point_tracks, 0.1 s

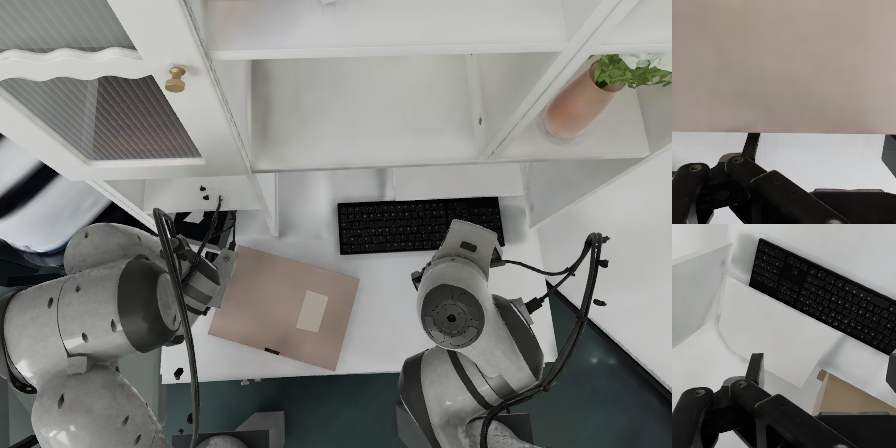R 213 60 861, 25 -12 96, -87 41 28, 89. L -295 166 1243, 23 33 92, -27 93 -26, 89. Camera 1290, 2 -26 -97
0: (455.1, 272.9, 0.746)
1: (485.3, 245.8, 0.846)
2: (427.6, 269.6, 0.876)
10: (197.9, 278.4, 1.133)
11: (213.6, 309.7, 1.229)
12: (227.8, 268.8, 1.258)

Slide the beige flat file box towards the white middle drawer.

0: (403.1, 289.7, 0.805)
1: (441.5, 254.7, 0.893)
2: (394.8, 283.8, 0.936)
10: (220.9, 288.0, 1.136)
11: (232.6, 319.7, 1.229)
12: (247.9, 279.2, 1.261)
